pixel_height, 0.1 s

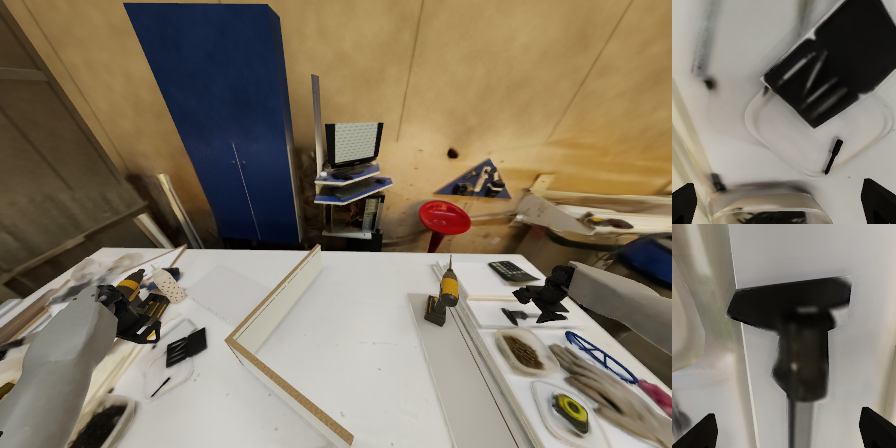R 754 689 397, -1 100 1, 4 -1 100, 76. L -633 667 292, 0 100 0, 98 1 -20, 89. Base. Camera 821, 0 58 82, 100 0 0

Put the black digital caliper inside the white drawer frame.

R529313115499499500501 L144337154500500500500 B500500500
